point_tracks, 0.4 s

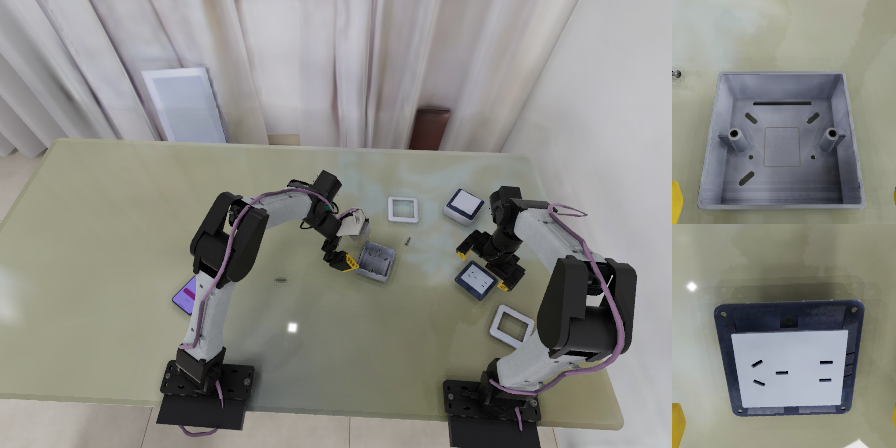R 361 112 901, 0 54 84, 70 60 -39, 94. L 62 65 948, 74 57 36, -34 78 -53, 94. Camera 895, 0 -54 -84
0: (501.7, 245.6, 0.801)
1: (463.8, 255.0, 0.924)
2: (503.8, 285.2, 0.879)
10: (325.1, 222.9, 0.905)
11: (353.1, 268.1, 0.918)
12: (366.8, 231.9, 0.978)

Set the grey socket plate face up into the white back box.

0: (500.5, 248.8, 0.806)
1: (463.0, 257.7, 0.929)
2: (502.6, 287.9, 0.885)
10: (329.8, 224.8, 0.910)
11: (357.6, 269.6, 0.923)
12: (370.9, 233.5, 0.983)
